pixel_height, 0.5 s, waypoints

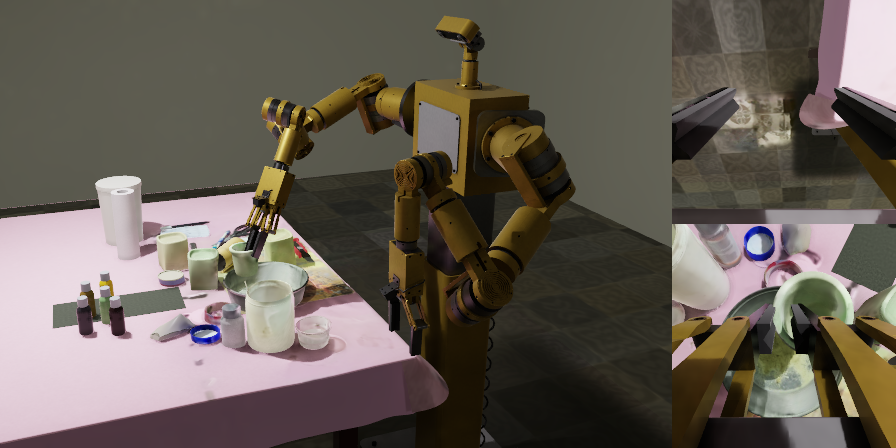R -219 710 1738, -32 88 -36, -73 2 68, 15. L 144 754 1326, 1 100 2, -33 -2 94, 91. Camera 861, 0 34 94, 100 0 0

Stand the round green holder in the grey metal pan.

R275264111504474502485 L404344106
